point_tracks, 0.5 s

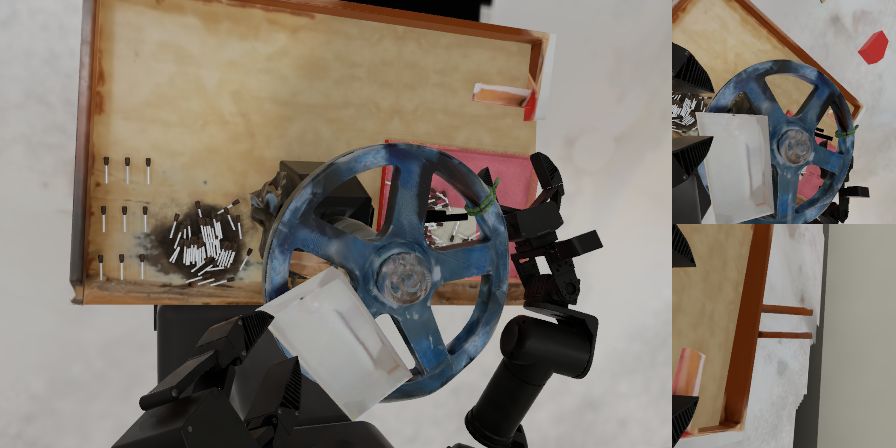R 279 -116 901, -31 -95 7, 93 -28 26, 94. L -52 96 422, 22 -38 90, 46 85 25, 36. Camera 905, 29 13 -95
0: (530.5, 222.8, 0.893)
1: (476.2, 162.0, 0.886)
2: (535.4, 144.7, 0.915)
10: (198.0, 472.3, 0.314)
11: (285.4, 378.0, 0.429)
12: (249.5, 319.6, 0.415)

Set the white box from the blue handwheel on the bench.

10: (212.8, 466.1, 0.320)
11: (292.9, 375.8, 0.435)
12: (259.6, 318.1, 0.421)
